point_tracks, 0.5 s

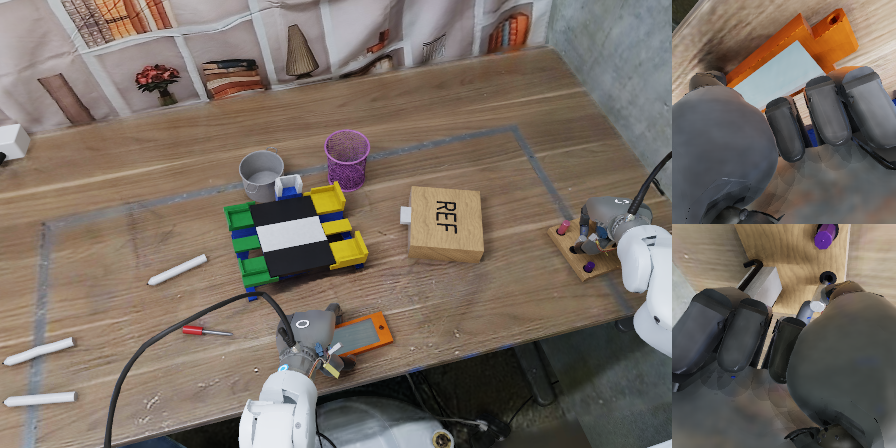R 455 31 973, 3 51 86, -47 76 -44, 10, tips -31 -159 223, -28 -176 224, -10 -145 131, 11 -149 125, 27 -153 115. L 8 206 903, 32 43 84, -32 -79 52, 56, tips -35 133 238, -35 201 238, -4 146 139, 19 148 135, 33 153 123. Camera 875, 0 -55 -83
0: (606.6, 205.9, 0.869)
1: (581.7, 234.4, 0.979)
2: (577.4, 246.9, 0.966)
3: (-0.031, -0.159, 0.223)
4: (-0.028, -0.176, 0.224)
5: (-0.010, -0.145, 0.131)
6: (0.011, -0.149, 0.125)
7: (0.027, -0.153, 0.115)
10: (316.5, 324.1, 0.801)
11: (333.7, 323.1, 0.922)
12: (348.1, 363.0, 0.883)
13: (-0.035, 0.133, 0.238)
14: (-0.035, 0.201, 0.238)
15: (-0.004, 0.146, 0.139)
16: (0.019, 0.148, 0.135)
17: (0.033, 0.153, 0.123)

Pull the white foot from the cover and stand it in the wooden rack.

0: (603.4, 210.1, 0.879)
1: (578.5, 240.0, 0.986)
2: (575.6, 248.3, 0.977)
10: (316.4, 324.2, 0.801)
11: (337.7, 333.9, 0.911)
12: (343.9, 351.4, 0.894)
